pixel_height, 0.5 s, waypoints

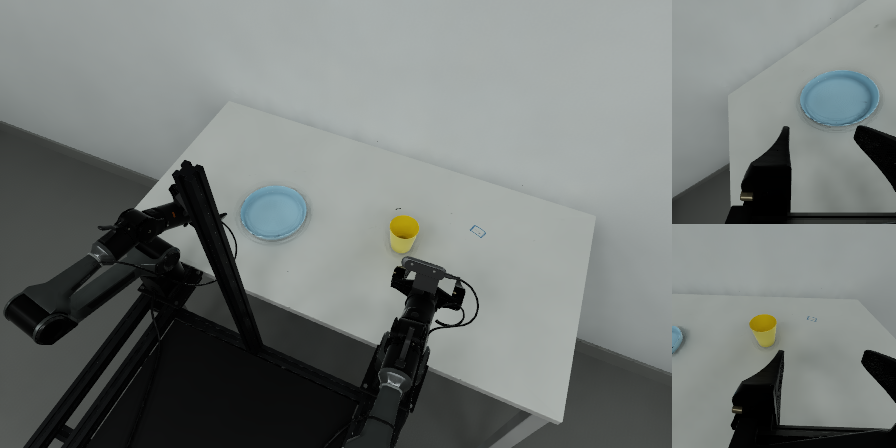R 210 913 517, 39 44 81, 91 -6 -41, 100. L -316 935 737, 46 54 70, 62 37 -69, 82. Camera 1069, 0 81 58, 100 0 0

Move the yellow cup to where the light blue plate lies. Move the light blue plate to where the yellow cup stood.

R424259155492486506500 L219206123498532538486
